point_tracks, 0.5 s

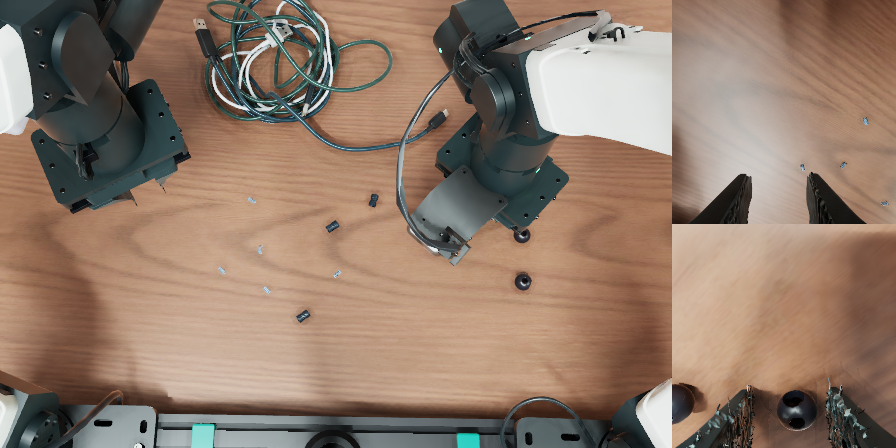R 150 -24 715, 2 33 95, -73 -64 23, 34. L -168 -38 621, 3 30 95, 89 -44 11, 28. Camera 685, -1 -32 -95
0: (514.3, 147.7, 0.601)
1: (509.7, 216.7, 0.708)
2: (466.9, 182.1, 0.721)
10: (90.1, 119.5, 0.506)
11: (165.9, 168.0, 0.623)
12: (114.1, 192.6, 0.618)

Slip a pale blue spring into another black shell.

0: (514.3, 147.5, 0.601)
1: (510.1, 217.0, 0.708)
2: (466.7, 182.0, 0.721)
10: (181.7, 210.2, 0.559)
11: (227.9, 237.0, 0.678)
12: (190.0, 273.3, 0.667)
